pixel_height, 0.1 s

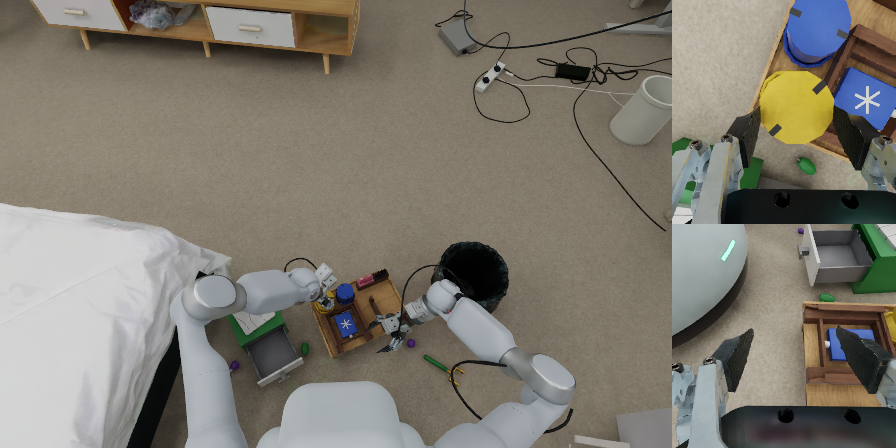R 101 1332 317, -70 65 -29, -40 -2 92, 76. L -61 1381 480, 18 97 18, 72 0 -69, 62. Camera 1562, -1 87 50, 100 1 0

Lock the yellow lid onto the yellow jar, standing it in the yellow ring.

R372341230500500500501 L323298177499497501459
